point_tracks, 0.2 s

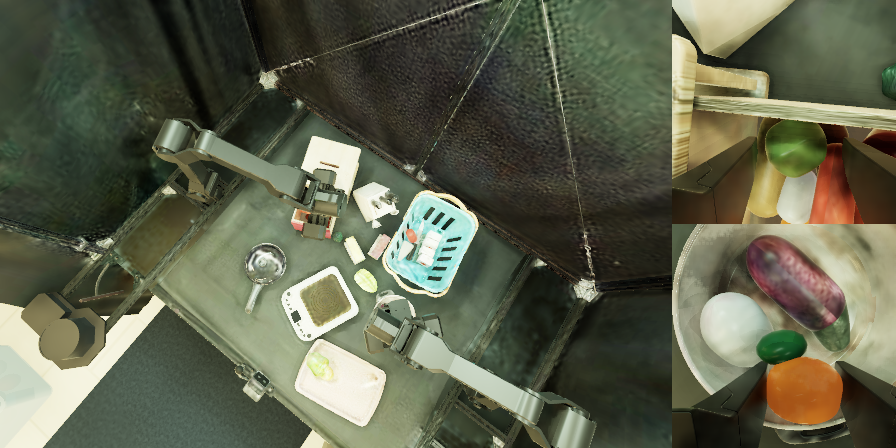R 164 278 874, 0 13 99, 98 -19 2, 32. L -23 -46 939, 33 8 94, -18 98 -3, 42. Camera 971, 0 -26 -96
0: (407.1, 338.2, 0.755)
1: (388.1, 330.4, 0.874)
2: (407.2, 326.5, 0.875)
10: (311.3, 201.5, 0.826)
11: (326.0, 218.4, 0.938)
12: (329.9, 197.2, 0.940)

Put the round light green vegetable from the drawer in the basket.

0: (406.6, 338.6, 0.755)
1: (386.2, 331.1, 0.873)
2: (409.0, 326.5, 0.874)
10: (312.8, 202.4, 0.835)
11: (326.9, 219.2, 0.947)
12: (331.0, 197.8, 0.949)
